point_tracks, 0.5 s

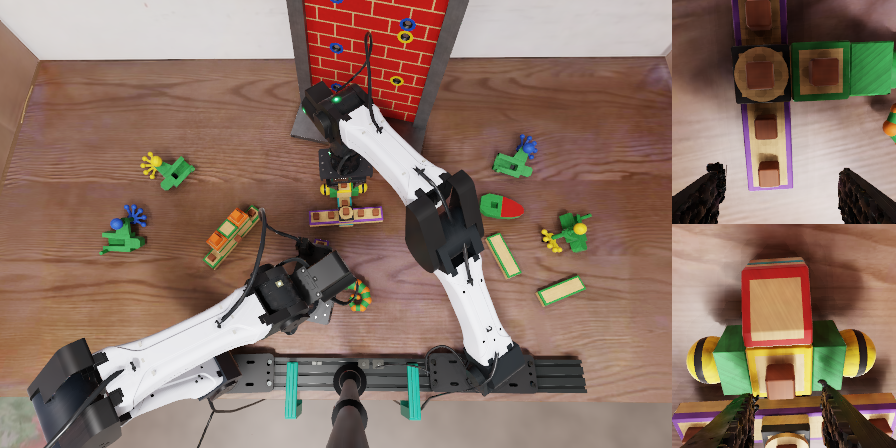R 20 -86 884, 3 40 92, 100 -7 0, 31. L -48 138 790, 10 13 99, 97 22 -13, 52. Camera 873, -1 -34 -94
0: (345.1, 152.3, 0.774)
1: (333.5, 184.5, 0.884)
2: (357.3, 182.9, 0.884)
10: (298.9, 300.1, 0.672)
11: (329.1, 301.5, 0.786)
12: (292.5, 292.3, 0.795)

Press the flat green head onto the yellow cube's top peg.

0: (369.2, 140.6, 0.730)
1: (343.2, 178.1, 0.838)
2: (386.5, 168.4, 0.845)
10: (298.5, 300.0, 0.682)
11: (326.7, 297.9, 0.798)
12: (289.4, 290.5, 0.804)
